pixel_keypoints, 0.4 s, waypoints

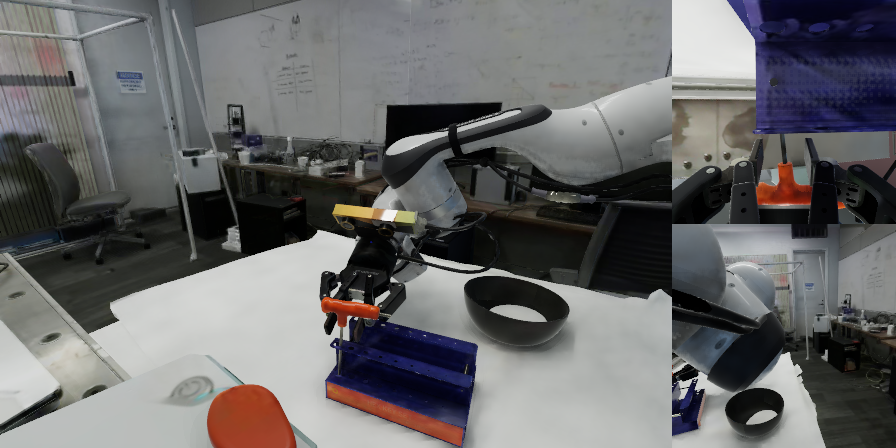R 10 146 507, -37 60 -71, 91 9 -40, 40. Camera 407, -3 -95 -32

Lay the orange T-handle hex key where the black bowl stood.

R534567479499654465512659494
